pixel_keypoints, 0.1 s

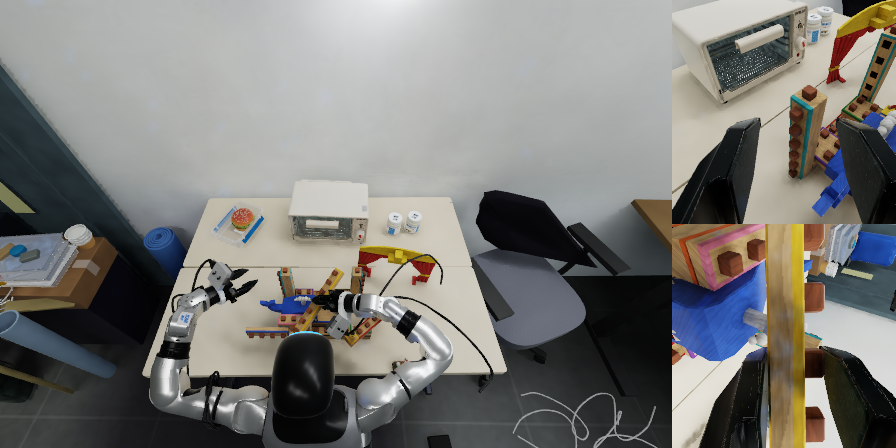R -52 224 879, -83 12 55, -52 -54 -66, 27. L -243 148 868, 68 -32 66, 70 55 -45, 43. Camera 1030, 1 -63 -78

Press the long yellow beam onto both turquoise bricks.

R519609510484593500481584509 L374608500422590498407567502
